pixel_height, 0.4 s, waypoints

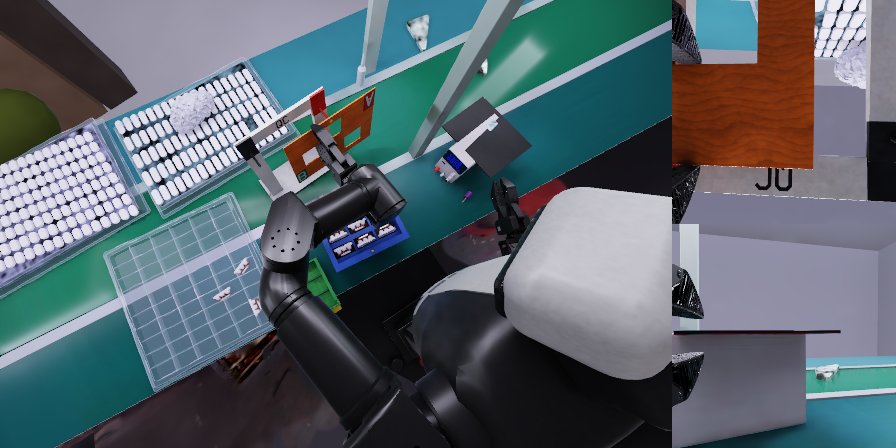R 510 791 287, -15 3 99, 1 100 -3, 28. L -63 672 383, -60 8 80, -5 -100 7, 78. Camera 927, 0 98 19, 100 0 0

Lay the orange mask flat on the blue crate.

R499182136500500500501 L315136257500500500459
